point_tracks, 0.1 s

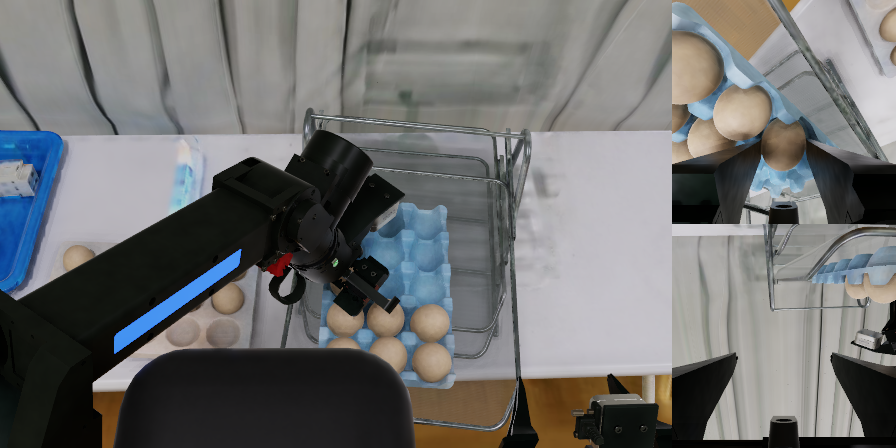R 217 156 655, -5 -73 68, -100 2 -6, 86. L 10 61 788, 26 31 92, -73 -56 39, 41. Camera 856, 3 -59 -80
0: (608.3, 519.8, 0.573)
1: (621.9, 388.0, 0.659)
2: (512.0, 391.6, 0.652)
10: (314.6, 248.5, 0.678)
11: (325.5, 262.2, 0.800)
12: (365.1, 293.7, 0.776)

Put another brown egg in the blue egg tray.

0: (608.4, 519.7, 0.573)
1: (622.0, 388.0, 0.658)
2: (512.1, 391.4, 0.652)
10: (314.6, 249.6, 0.678)
11: (327.3, 264.9, 0.798)
12: (363.3, 293.9, 0.776)
